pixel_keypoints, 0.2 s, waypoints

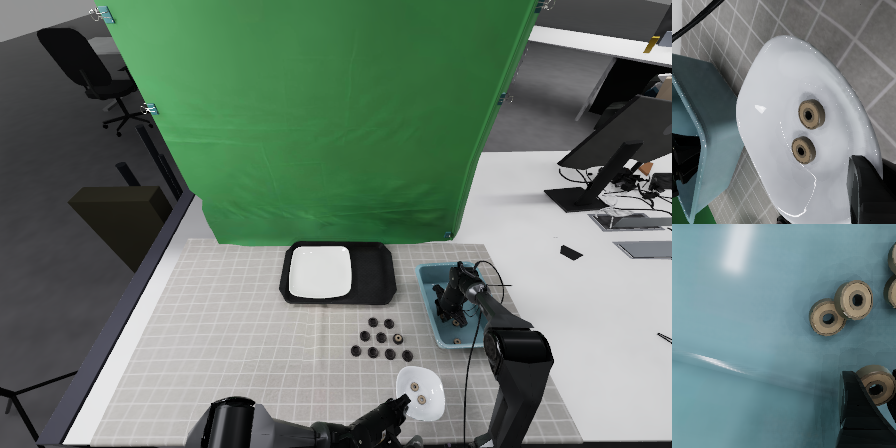R 356 304 916, 1 72 69, 36 65 -67, 20. L 170 471 709, 64 17 75, -54 79 28, 3. Camera 923, -2 -69 -72

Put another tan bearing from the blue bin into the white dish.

R621604427606627434612639442 L541800500564777498568770501
